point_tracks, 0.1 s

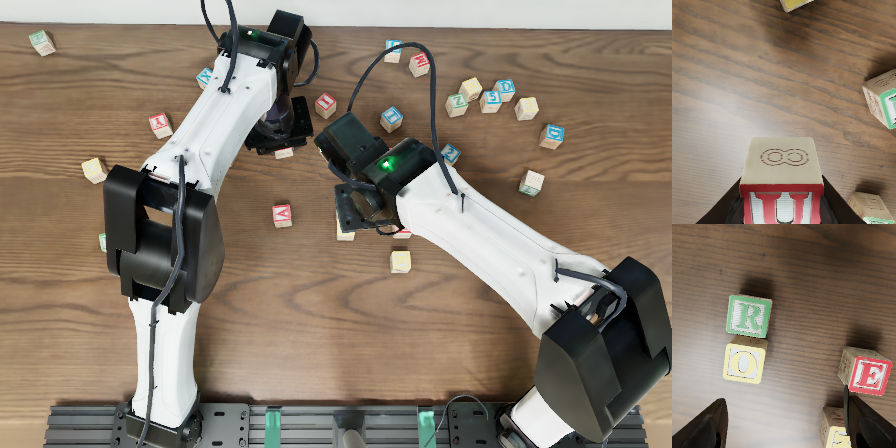R 49 -23 729, -4 10 99, 98 -17 5, 54. L -89 -128 773, 0 27 96, 97 -22 7, 30. Camera 787, 2 -32 -95
0: (376.9, 198.0, 0.610)
1: (344.2, 213.6, 0.727)
2: (390.6, 205.5, 0.731)
10: (273.2, 110.1, 0.657)
11: (297.0, 143.6, 0.775)
12: (267.7, 149.9, 0.771)

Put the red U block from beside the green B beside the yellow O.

0: (401.4, 191.2, 0.596)
1: (363.2, 215.4, 0.711)
2: (406.6, 196.6, 0.719)
10: (281.1, 118.2, 0.618)
11: (301.8, 151.7, 0.735)
12: (280.8, 155.5, 0.734)
